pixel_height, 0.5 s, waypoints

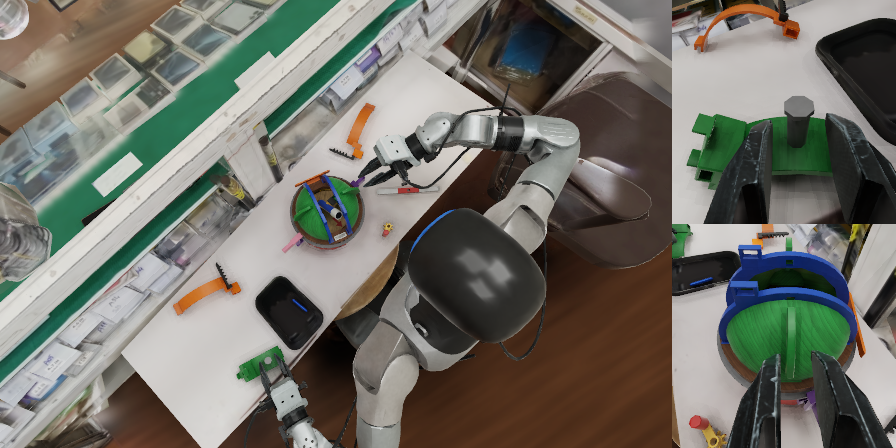R 56 760 278, -78 50 -37, -43 -1 90, 15. L -140 889 -77, -50 26 83, 87 19 46, 27. Camera 919, 0 97 24, 100 0 0

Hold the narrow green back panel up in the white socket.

R365180159500500499499 L268361031501501501501
